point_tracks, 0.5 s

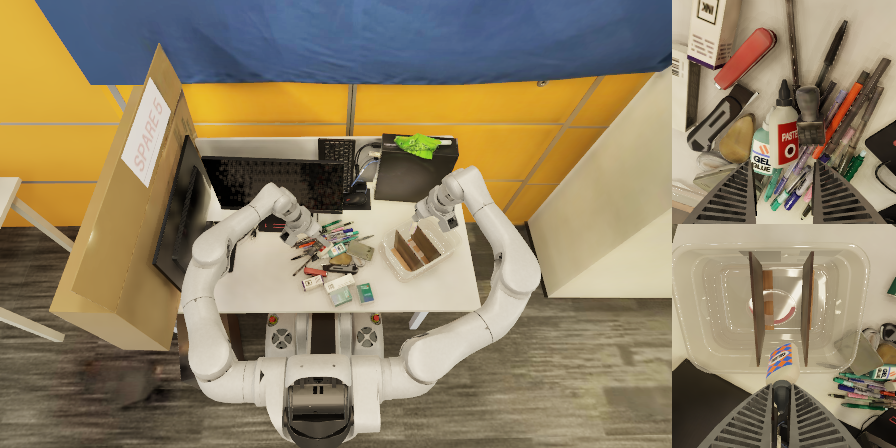R 290 -23 1421, -16 23 96, -86 44 -25, 14. L -52 62 1556, 38 38 84, -63 -56 54, 57. Camera 1473, 1 -49 -87
0: (430.1, 208.5, 1.305)
1: (421.1, 215.5, 1.425)
2: (413.3, 219.7, 1.416)
10: (309.4, 228.3, 1.455)
11: (316.6, 234.2, 1.576)
12: (328.8, 245.6, 1.535)

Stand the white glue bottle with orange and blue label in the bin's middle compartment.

0: (427.7, 212.8, 1.332)
1: (419.0, 219.8, 1.451)
2: (412.3, 223.5, 1.444)
10: (310.5, 228.9, 1.462)
11: (318.0, 235.1, 1.583)
12: (329.3, 245.7, 1.544)
